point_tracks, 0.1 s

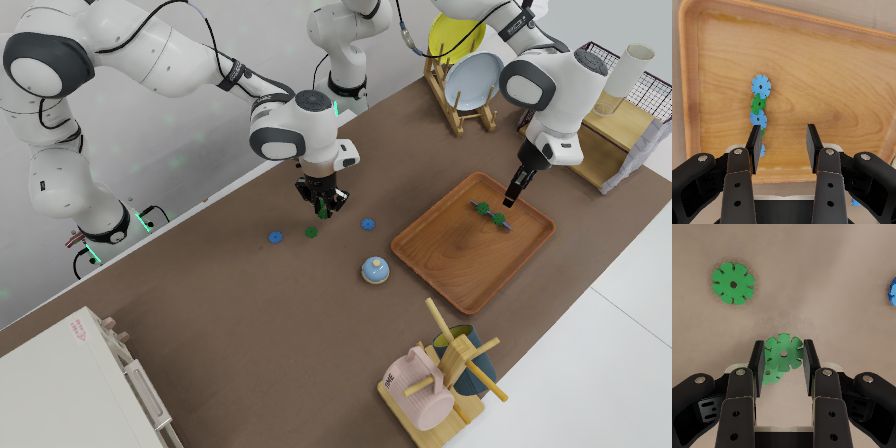R -31 -34 1116, 4 60 80, 90 33 -29, 32. L 417 -63 1038, -13 67 73, -61 52 -59, 42. Camera 957, -1 -55 -83
0: (320.8, 178.8, 1.020)
1: (314.9, 207.5, 1.123)
2: (333.0, 214.0, 1.109)
10: (534.9, 158.2, 0.951)
11: (506.6, 204.1, 1.020)
12: (516.4, 191.4, 1.057)

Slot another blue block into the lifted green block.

0: (310.6, 162.1, 0.977)
1: (312.7, 197.6, 1.072)
2: (320.3, 199.3, 1.067)
10: (512.9, 151.4, 0.945)
11: (485.1, 196.6, 1.019)
12: (498.3, 184.9, 1.052)
